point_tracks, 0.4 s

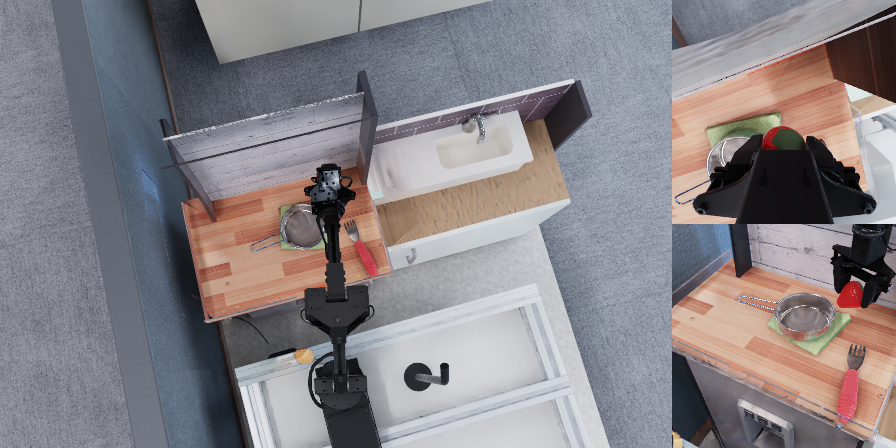R -12 -51 1401, 0 22 98, 99 10 -2, 41. Camera 1438, 0 -20 -98
0: (329.3, 183.2, 1.284)
1: (315.2, 197.9, 1.402)
2: (344.6, 200.8, 1.400)

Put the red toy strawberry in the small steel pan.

0: (307.3, 202.5, 1.273)
1: (298.7, 214.8, 1.391)
2: (321.1, 216.6, 1.390)
